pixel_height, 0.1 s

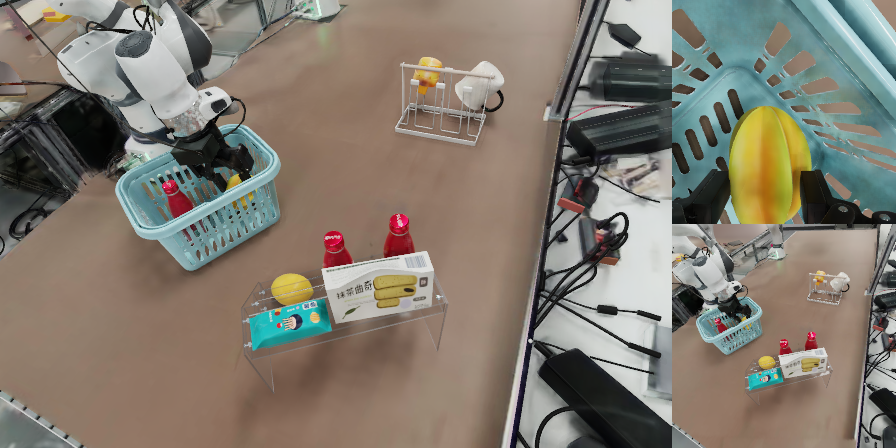R -303 625 682, 18 98 4, 98 -17 -14, 50. Camera 727, -8 75 65, 99 11 0

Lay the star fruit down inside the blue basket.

R241198070499500501460
